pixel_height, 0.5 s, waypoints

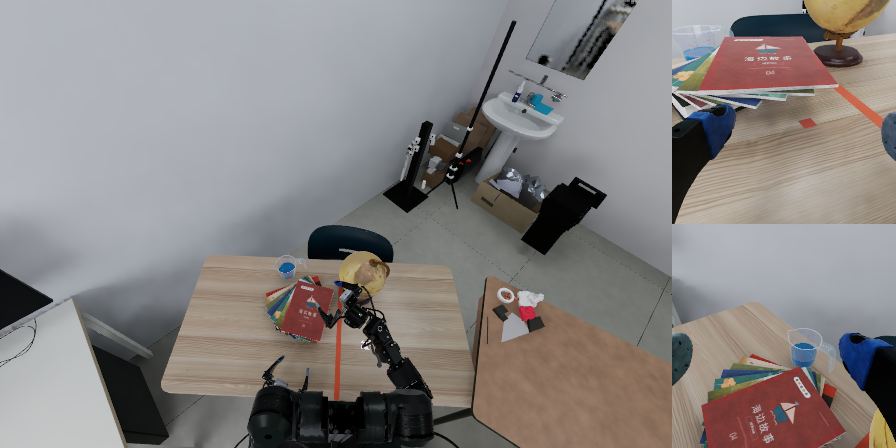R -4 920 423, -77 5 64, 64 -2 77, 93. L -117 1153 255, 40 -6 91, 92 5 -40, 93. Camera 1253, 2 79 62, 100 -3 0

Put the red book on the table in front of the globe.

L305359105500495527483
